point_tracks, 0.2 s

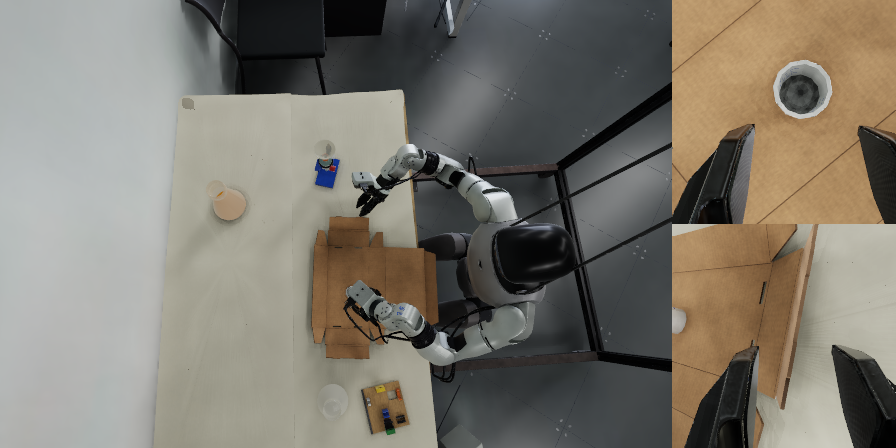R 74 -45 1105, -58 67 46, -17 -65 74, 35. L 69 212 1057, -36 -12 92, 67 -72 17, 51. Camera 1143, 0 -25 -97
0: (386.2, 180.3, 1.049)
1: (362.7, 215.1, 1.084)
2: (358.7, 203.6, 1.125)
10: (379.4, 311.6, 0.946)
11: (367.7, 288.4, 1.063)
12: (351.7, 306.9, 1.051)

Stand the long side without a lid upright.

0: (383.5, 180.8, 1.048)
1: (360.0, 215.2, 1.086)
2: (357.5, 204.2, 1.128)
10: (379.4, 311.6, 0.945)
11: (367.5, 288.5, 1.062)
12: (351.6, 306.8, 1.050)
